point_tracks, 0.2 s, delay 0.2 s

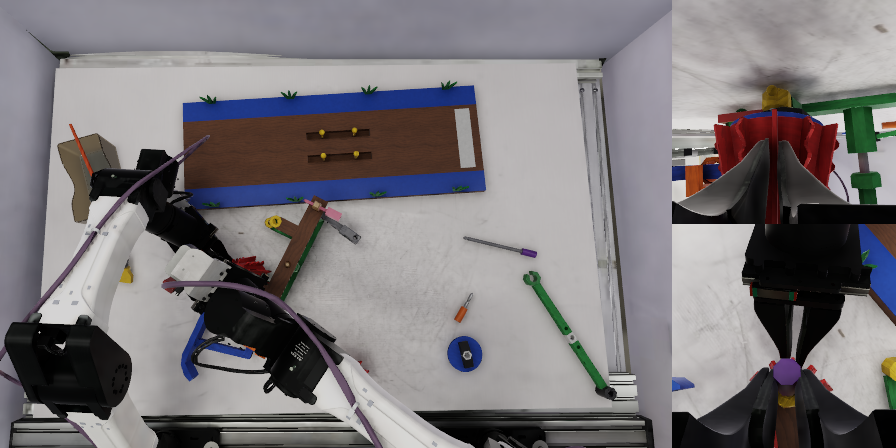R -186 78 684, -67 -41 61, 57 -82 6, 12. L -203 67 787, 41 40 82, 66 -75 4, 3. Camera 841, 1 -13 -99
0: (263.4, 312.5, 0.611)
1: (215.6, 280.5, 0.683)
2: (227.2, 264.1, 0.685)
10: (181.2, 235.8, 0.689)
11: (231.0, 255.4, 0.788)
12: (222.8, 264.6, 0.787)

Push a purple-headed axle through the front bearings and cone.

0: (270.2, 315.1, 0.626)
1: (229.1, 281.8, 0.706)
2: (236.1, 272.0, 0.707)
10: (182.2, 236.1, 0.689)
11: (231.4, 256.7, 0.787)
12: (224.2, 264.8, 0.786)
